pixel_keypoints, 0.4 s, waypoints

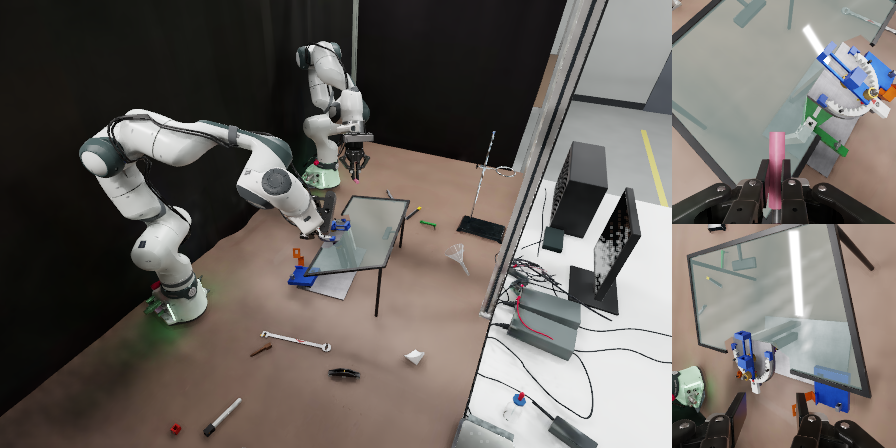R -61 4 1218, 22 29 93, -20 95 -25, 45. L 81 -200 1606, 4 99 13, -97 7 -23, 13. Camera 1122, 0 -80 -60

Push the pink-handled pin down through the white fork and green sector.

R474464534487467529484490535 L515382491512425484518425481
